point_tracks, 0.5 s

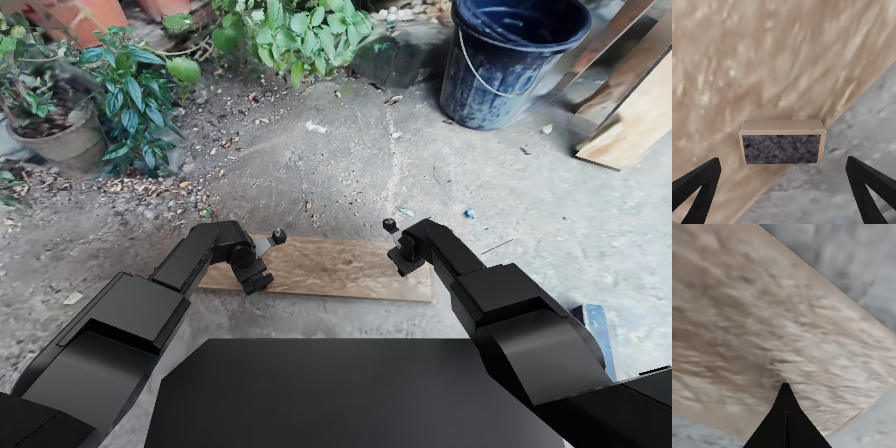R 181 113 792, -1 51 86, 85 -44 28, 0. L -205 119 746, 2 51 86, 55 71 -43, 99. Base. Camera 774, 0 -50 -87
0: (415.0, 246.3, 0.689)
1: (401.3, 268.5, 0.789)
2: (407.2, 264.9, 0.795)
10: (239.4, 251.0, 0.642)
11: (264.5, 291.0, 0.720)
12: (243.7, 253.6, 0.771)
base: (0.000, 0.000, 0.000)

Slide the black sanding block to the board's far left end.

0: (414.5, 247.5, 0.691)
1: (401.2, 269.1, 0.792)
2: (407.1, 265.4, 0.797)
10: (238.5, 251.9, 0.648)
11: (264.1, 291.3, 0.725)
12: (243.4, 254.3, 0.777)
base: (0.000, 0.000, -0.002)
